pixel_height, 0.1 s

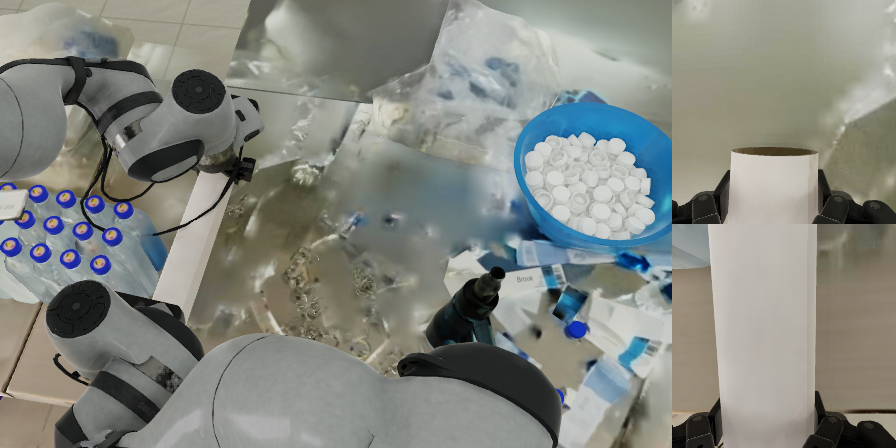R -301 951 240, -7 100 1, 98 7 -20, 67. L -221 949 645, -11 96 27, 97 16 -17, 67. Camera 985, 0 87 49, 100 0 0

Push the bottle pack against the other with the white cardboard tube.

R148385037499497503460 L218171034500501504460
